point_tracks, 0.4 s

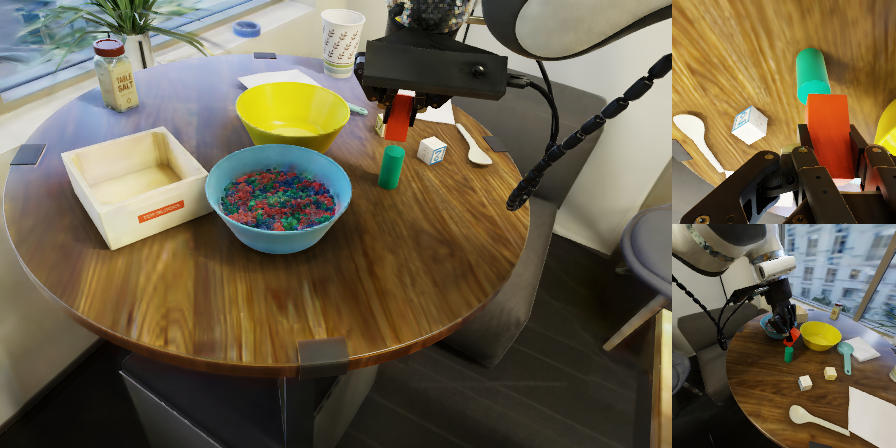R 84 -146 603, -5 44 90, -99 -12 1, 29. Camera 397, 10 -74 -66
0: (418.3, 42.3, 0.495)
1: (417.6, 116.2, 0.603)
2: (381.2, 112.0, 0.603)

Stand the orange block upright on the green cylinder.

0: (417.7, 77.8, 0.482)
1: (407.9, 117.5, 0.601)
2: (393.0, 115.4, 0.601)
